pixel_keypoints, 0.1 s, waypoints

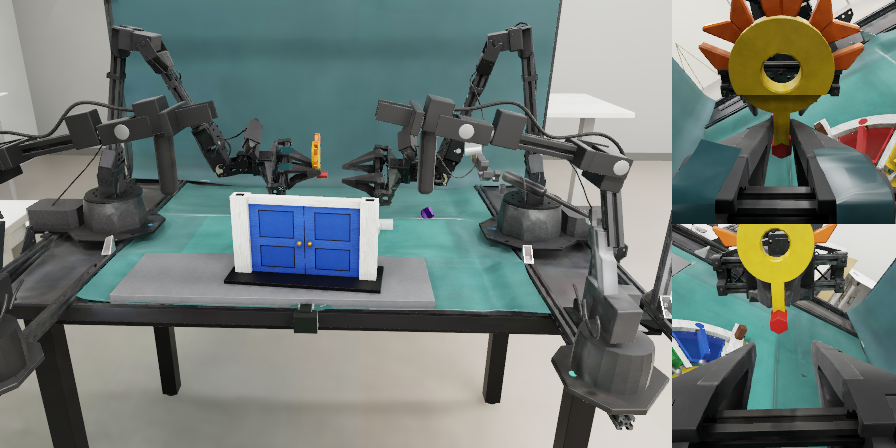R 25 -113 1258, -100 -2 4, 4 -78 62, 38. L -45 -122 1245, 100 2 -5, -5 78 -62, 10. Camera 477, 0 -93 -36

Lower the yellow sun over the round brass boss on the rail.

R552427500499443498499412502 L427416500479423502480413498
